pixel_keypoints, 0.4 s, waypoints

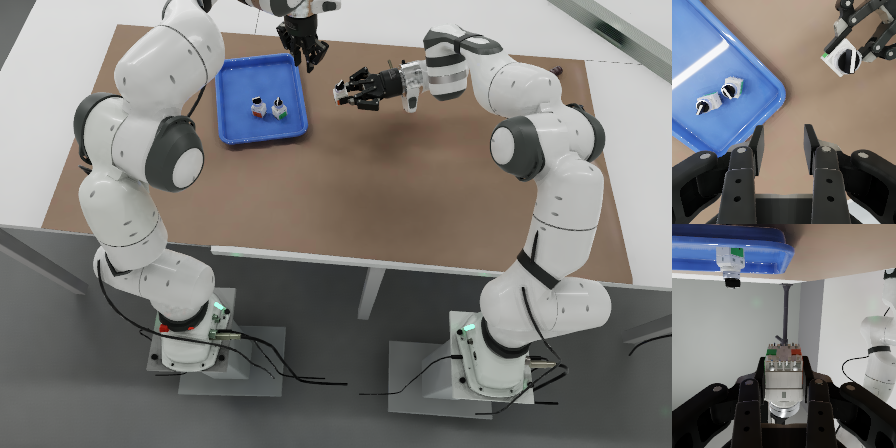R 17 -353 1234, -97 25 -2, 23 89 -39, 32. L -80 -399 1123, -1 44 90, 82 52 -25, 36. Camera 1114, 2 -43 -90

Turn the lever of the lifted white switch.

R544291505501294494501303503 L471199503483267503463250504
